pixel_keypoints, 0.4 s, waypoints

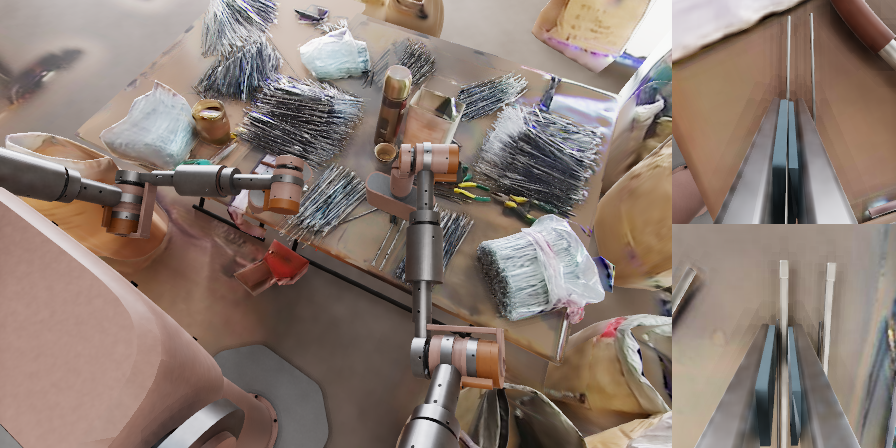R 144 -13 961, 8 35 93, 89 40 -22, 5. L -154 -59 982, -25 16 96, 81 -51 30, 0. Camera 837, 0 -50 -86

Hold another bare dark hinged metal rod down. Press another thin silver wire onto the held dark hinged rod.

R560459489554488489561493490 L437442492436450494431453497
